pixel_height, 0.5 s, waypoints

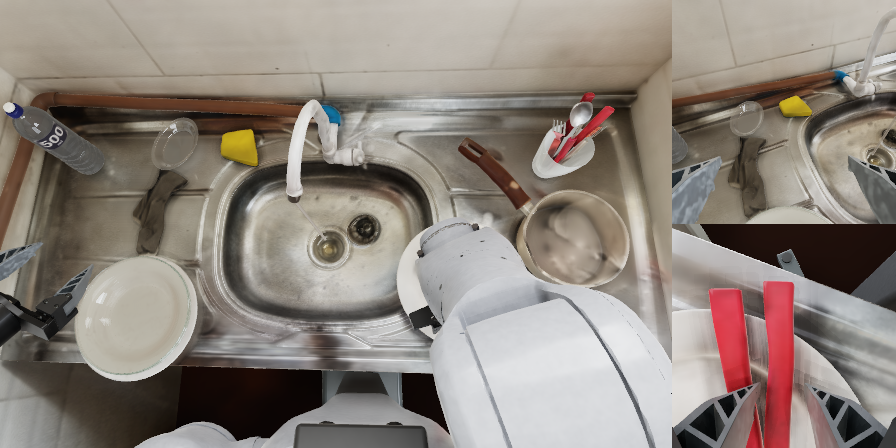R 158 787 21, 11 95 -30, -95 0 -33, 27. L -401 552 98, 30 58 76, 93 1 -37, 83. Camera 837, -5 97 26, 100 6 0

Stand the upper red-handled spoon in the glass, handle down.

R440305039500500500499
